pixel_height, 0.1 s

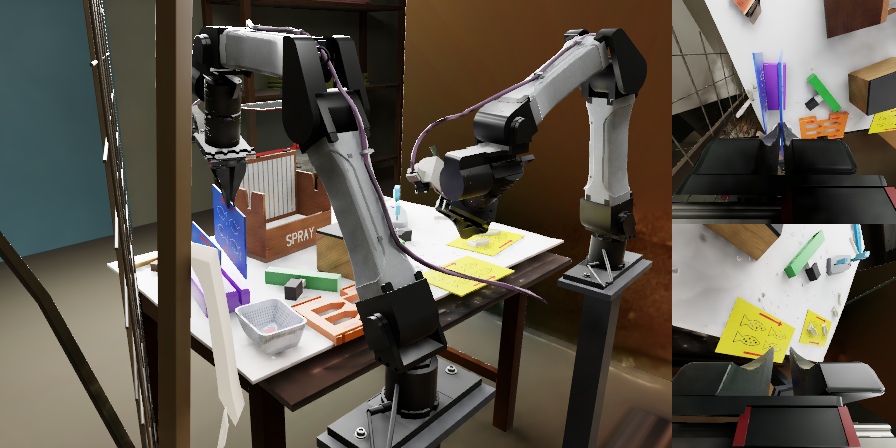R 237 324 977, -32 67 66, 29 -60 75, 25. L -184 245 903, -13 96 24, 88 0 47, 3. Camera 427, 0 31 95, 100 1 0

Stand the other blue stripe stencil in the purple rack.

R489247079525466484499 L225202177499499499497
